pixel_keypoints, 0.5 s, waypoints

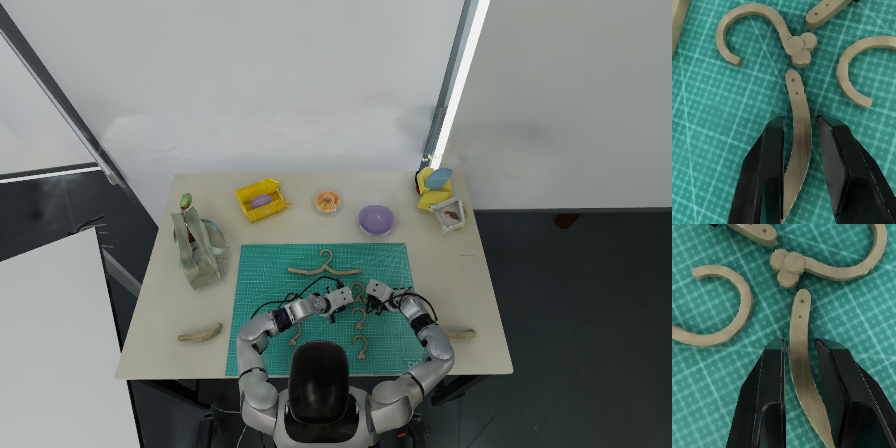R 122 257 1217, -52 25 82, 43 -75 50, 18. L 22 259 1214, 56 15 82, 33 86 -38, 18. Camera 1179, 0 -55 -84

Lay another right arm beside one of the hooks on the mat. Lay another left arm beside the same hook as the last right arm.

R567612479538631474546603488 L468621474496634471488603482
